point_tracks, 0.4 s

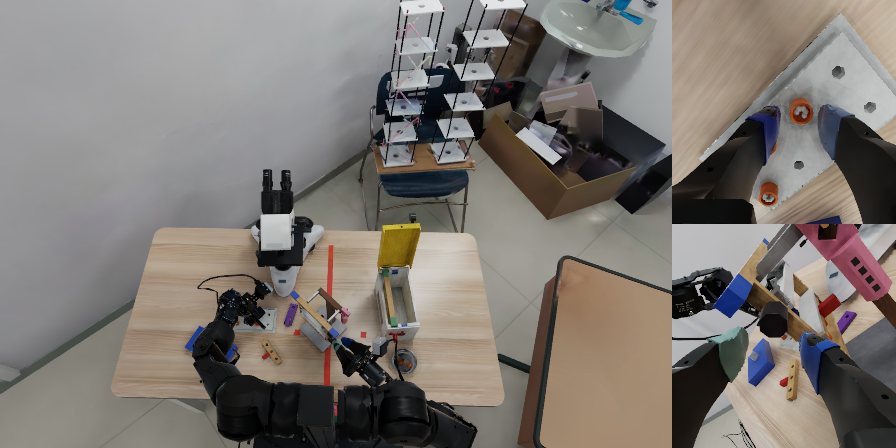R 10 334 1150, -72 -59 37, 49 -6 87, 35. L -259 292 1342, 20 34 92, 68 63 -38, 25. Camera 1325, 1 -52 -85
0: (371.4, 372.5, 1.106)
1: (334.7, 344.9, 1.126)
2: (344.1, 338.9, 1.174)
10: (242.8, 306.7, 1.232)
11: (261.8, 317.3, 1.333)
12: (253.5, 307.5, 1.350)

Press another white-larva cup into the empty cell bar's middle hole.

0: (371.4, 372.4, 1.106)
1: (334.7, 344.9, 1.126)
2: (344.2, 338.7, 1.174)
10: (243.1, 306.6, 1.232)
11: (260.6, 315.5, 1.337)
12: (255.2, 309.1, 1.348)
